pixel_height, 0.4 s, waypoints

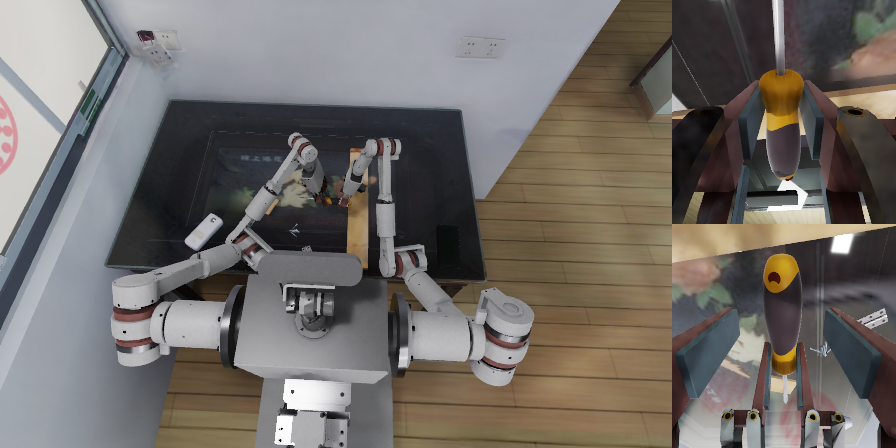R 18 1104 673, -25 97 6, -19 1 -98, 60. L -38 1126 683, 25 97 -5, 19 0 98, 25. Camera 1260, 0 89 46, 100 0 0

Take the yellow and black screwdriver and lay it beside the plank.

R340201140499500500499 L327200134500500501487
